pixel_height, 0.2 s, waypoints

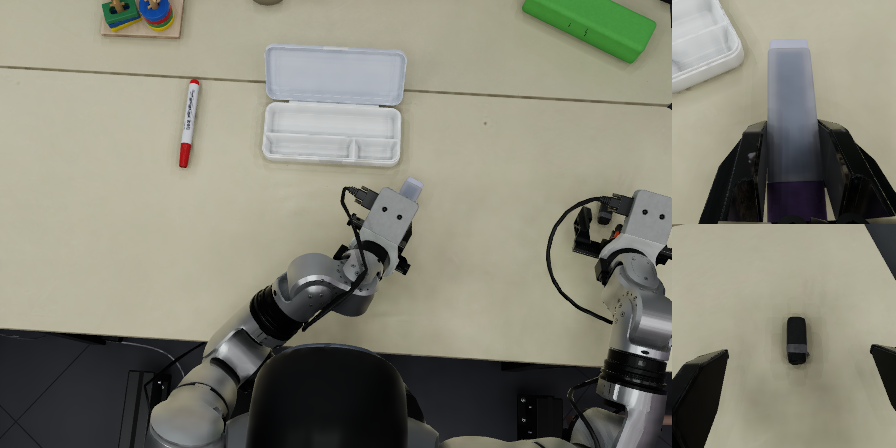R 376 870 236, 22 66 72, 96 0 -29, 81. L 81 877 241, 37 64 67, 87 1 -49, 27. Camera 933, 0 97 26, 100 0 0

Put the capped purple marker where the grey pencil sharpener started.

R616220063500500500501 L390216064500499500473
